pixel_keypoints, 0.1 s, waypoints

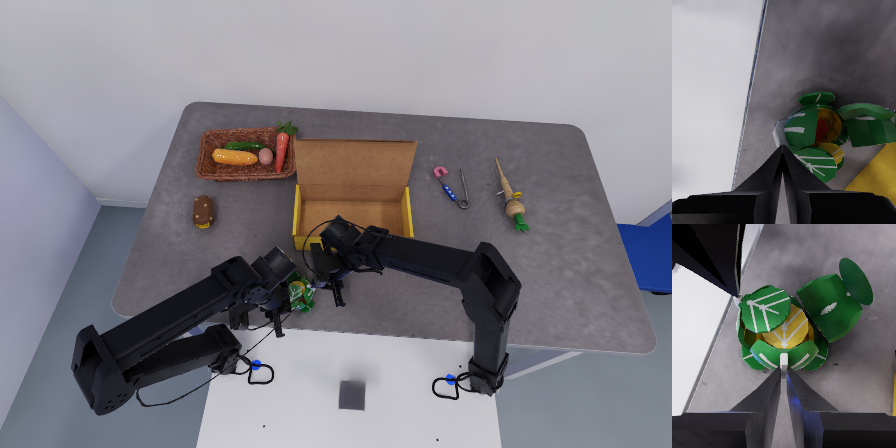R -52 150 947, -58 51 64, -21 -84 49, 5. L -115 190 905, 25 39 89, -21 -87 44, 0. Camera 957, 2 -50 -86

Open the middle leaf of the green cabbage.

R508558500480595502478585498 L430611506449626503450638502
